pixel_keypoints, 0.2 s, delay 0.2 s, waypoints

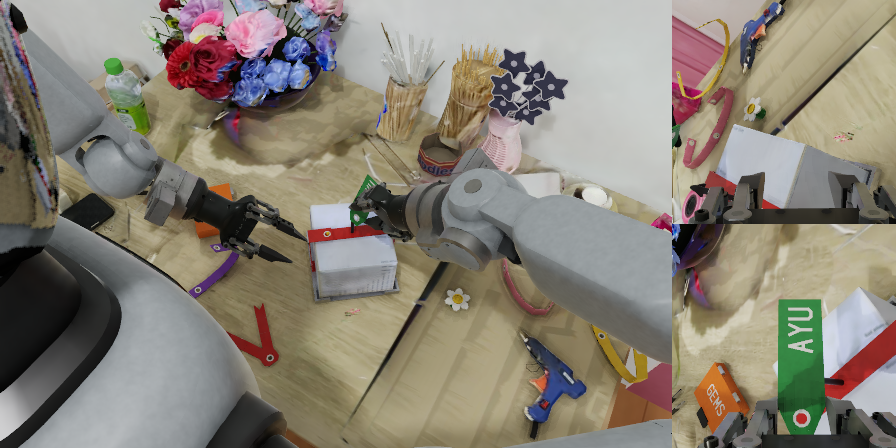R 39 -18 823, -42 -2 91, 68 65 33, 33. L -69 42 857, 83 44 35, -55 77 32, 46. Camera 848, 0 -59 -81

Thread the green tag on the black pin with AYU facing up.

R558478496516472506535497498 L393504485440582493466534500
